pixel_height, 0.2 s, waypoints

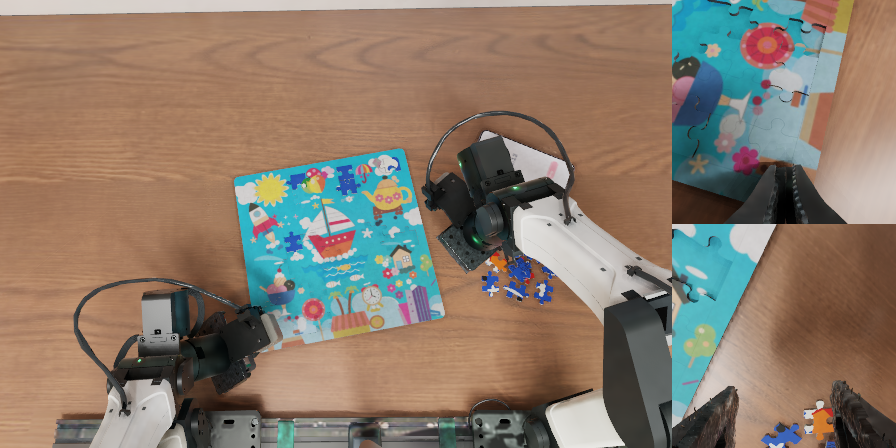R 188 834 261, -7 99 14, 77 -4 64, 50. L -127 869 110, 59 75 28, 43 -1 -90, 0. Camera 890, -1 95 33, 100 2 0

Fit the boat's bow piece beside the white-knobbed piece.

R490238062505517502501 L259349010495499505500
